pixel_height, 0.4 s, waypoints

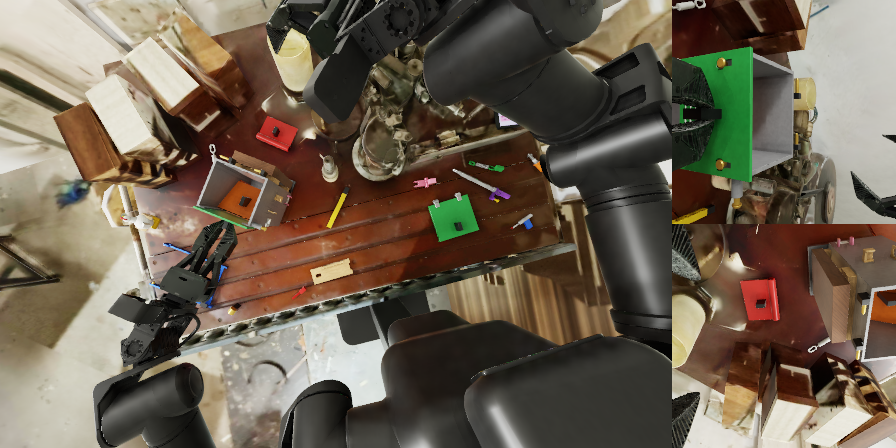R -73 392 262, -59 79 17, -69 -60 41, 95. L -249 491 0, 35 37 86, 93 0 -37, 10. Camera 700, -1 100 0, 100 1 0

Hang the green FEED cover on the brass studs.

R297079308500500500500 L229225202499500501490
